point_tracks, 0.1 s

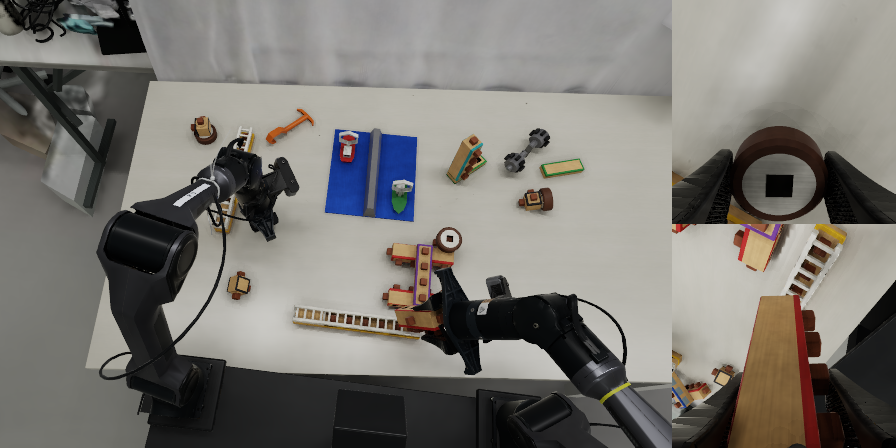R 151 162 772, -53 20 83, 27 96 -6, 43. L -155 -18 980, 3 34 94, 41 85 -32, 51. Camera 950, 2 -39 -92
0: (484.1, 319.3, 0.673)
1: (421.7, 303.2, 0.774)
2: (432.5, 339.9, 0.770)
10: (251.5, 192.1, 0.867)
11: (268.8, 229.7, 0.968)
12: (256.8, 201.2, 0.991)

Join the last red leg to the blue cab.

0: (484.1, 319.2, 0.673)
1: (425.4, 315.6, 0.773)
2: (428.8, 327.3, 0.772)
10: (249.4, 194.2, 0.883)
11: (261.5, 224.6, 0.989)
12: (256.7, 212.6, 1.000)
